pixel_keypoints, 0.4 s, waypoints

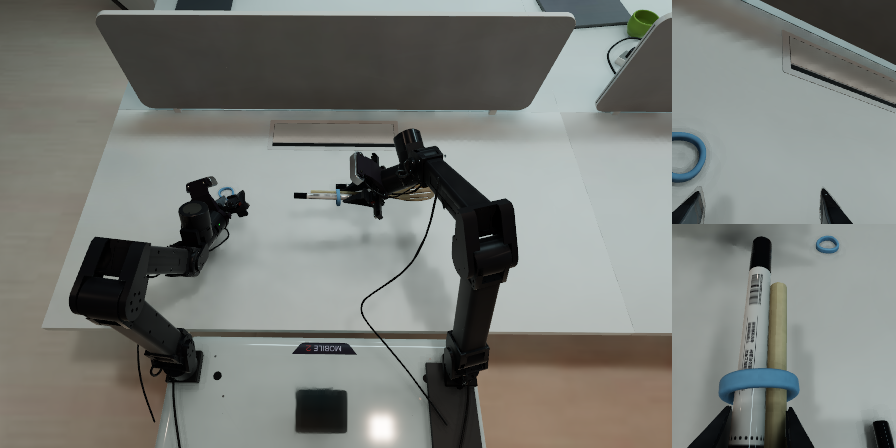R 30 -69 981, -84 26 47, 1 -87 49, 25. L -265 -68 1042, 21 -60 77, 89 -21 -41, 57. Camera 966, 0 -48 -88

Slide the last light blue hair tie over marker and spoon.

R558434500513463506512452494 L369493523400459543369455516
